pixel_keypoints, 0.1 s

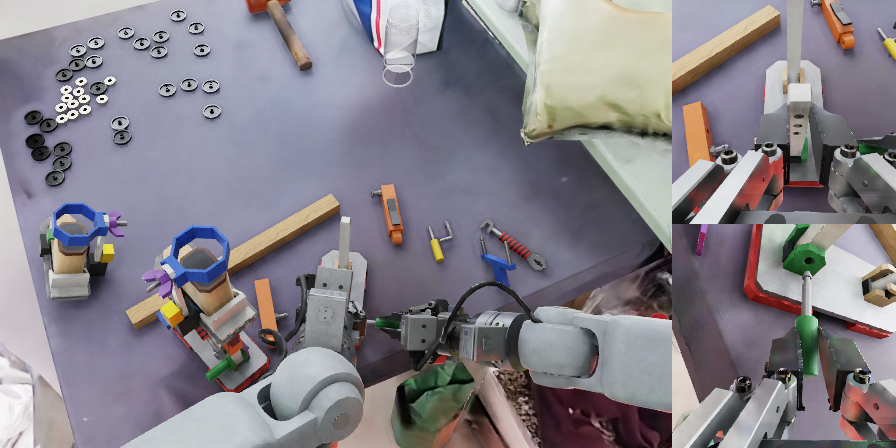R 77 155 1083, -68 0 74, 6 -100 6, 14. L 2 97 1003, 8 -28 95, 99 12 -5, 15. Camera 1030, 0 -55 -84

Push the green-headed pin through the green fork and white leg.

R607663500545658500547640499 L492656498507603498493601498
